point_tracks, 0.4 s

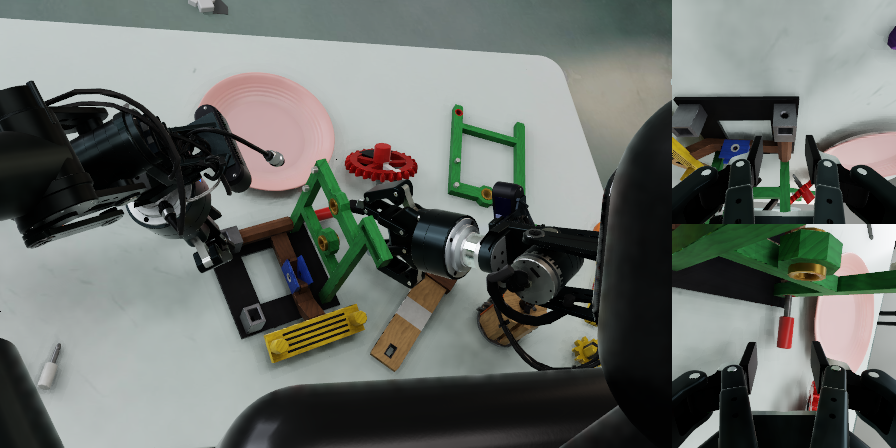R 25 -2 945, -74 -18 65, -17 -89 -43, 45. L -142 9 881, 21 26 94, -40 -86 32, 42. Camera 857, 27 -45 -85
0: (432.7, 240.8, 0.866)
1: (359.7, 244.8, 0.959)
2: (351.8, 199.7, 0.931)
10: (176.2, 203.5, 0.768)
11: (208.5, 209.9, 0.891)
12: (226.4, 254.4, 0.871)

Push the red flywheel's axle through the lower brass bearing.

0: (461.9, 214.8, 0.869)
1: (390.7, 223.7, 0.966)
2: (372.8, 185.6, 0.929)
10: (176.2, 203.4, 0.768)
11: (208.3, 209.5, 0.891)
12: (226.6, 254.7, 0.871)
